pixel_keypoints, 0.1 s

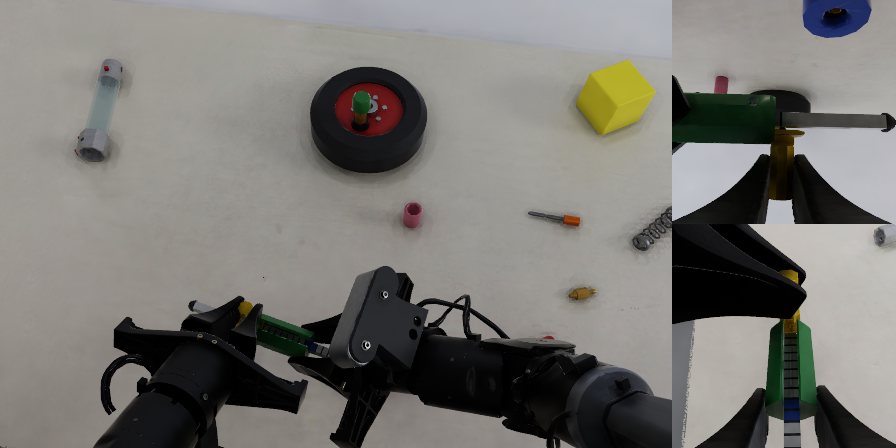R -23 117 629, -82 3 57, 34 -79 52, 27. L -83 85 607, 29 -43 85, -94 -30 17, 12. Camera 722, 0 -49 -87

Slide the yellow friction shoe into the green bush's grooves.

R589703500471700511479672489 L351775499405638498425648501
